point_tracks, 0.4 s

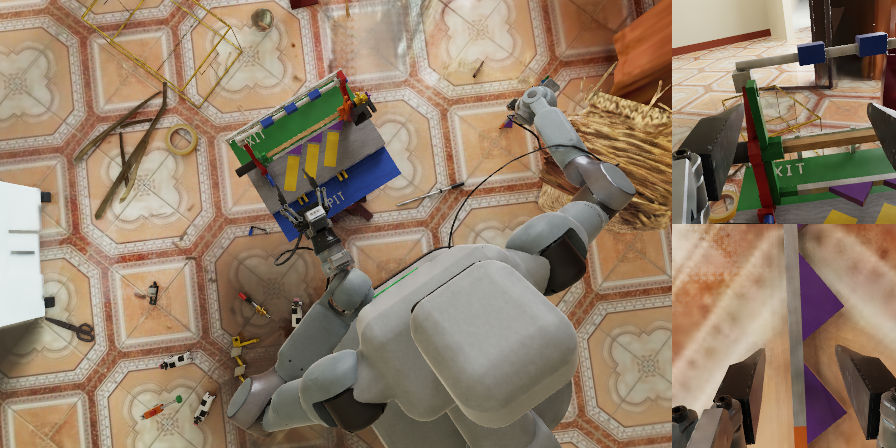R 618 -380 1535, 17 -14 98, 73 68 -2, 42. L -106 -107 1036, -48 -87 10, 87 -47 15, 70. Camera 1533, 0 -5 -100
0: (523.4, 110.2, 1.418)
1: (508.2, 107.7, 1.536)
2: (521.5, 120.0, 1.534)
10: (315.1, 223.0, 1.024)
11: (307.4, 169.6, 1.043)
12: (273.3, 187.0, 1.029)

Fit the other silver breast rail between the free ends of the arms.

0: (522.3, 110.2, 1.425)
1: (507.3, 107.9, 1.543)
2: (520.4, 119.9, 1.542)
10: (315.0, 223.0, 1.024)
11: (307.5, 169.5, 1.043)
12: (273.1, 187.0, 1.029)
